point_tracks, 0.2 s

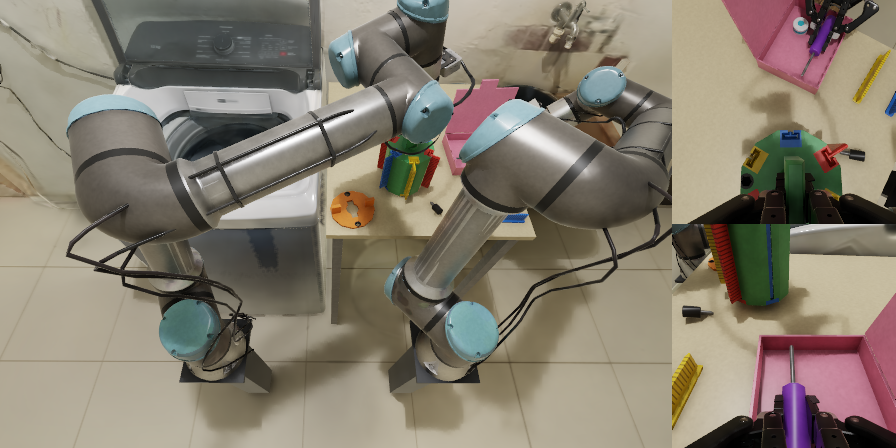R 414 -188 942, -72 40 56, -6 -85 52, 22. L 180 -207 778, 16 42 89, 52 74 -44, 16. Camera 1611, 2 -52 -85
0: (530.1, 132.4, 0.875)
1: (487.2, 162.0, 0.931)
2: (482.7, 150.6, 0.954)
10: (417.3, 93.8, 0.671)
11: (419.5, 138.5, 0.770)
12: (409.7, 128.7, 0.786)

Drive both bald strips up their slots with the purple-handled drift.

0: (545.4, 119.3, 0.810)
1: (496.9, 148.8, 0.870)
2: (494.4, 143.1, 0.881)
10: (395.8, 86.3, 0.634)
11: (406.4, 125.2, 0.739)
12: (402.5, 118.5, 0.747)
